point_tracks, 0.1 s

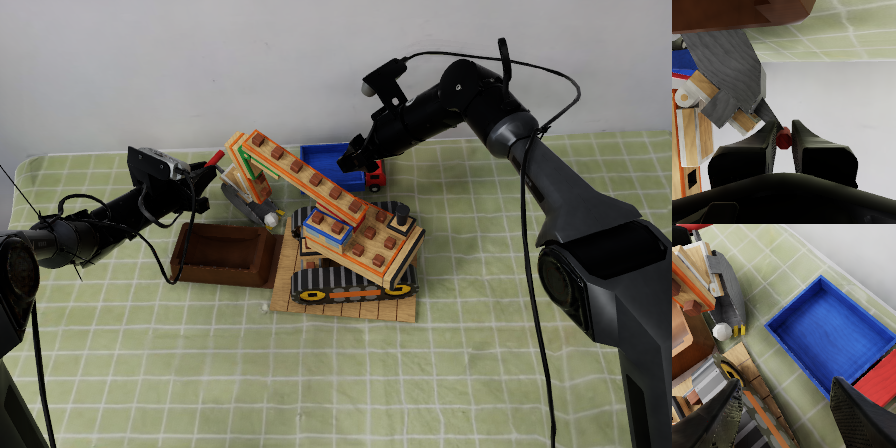R 32 -107 753, -59 24 77, 59 -53 61, 54. L -214 -87 803, 57 -49 66, -82 -36 44, 12. Camera 711, -5 -54 -84
0: (411.7, 123.0, 0.661)
1: (342.6, 165.6, 0.731)
2: (369.8, 144.1, 0.776)
10: (144.9, 204.4, 0.724)
11: (198.9, 167.8, 0.810)
12: (212.5, 173.8, 0.796)

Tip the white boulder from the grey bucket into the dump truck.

0: (411.6, 122.9, 0.661)
1: (342.6, 165.6, 0.731)
2: (369.8, 144.1, 0.776)
10: (145.0, 206.1, 0.737)
11: (199.3, 171.0, 0.823)
12: (210.5, 176.0, 0.811)
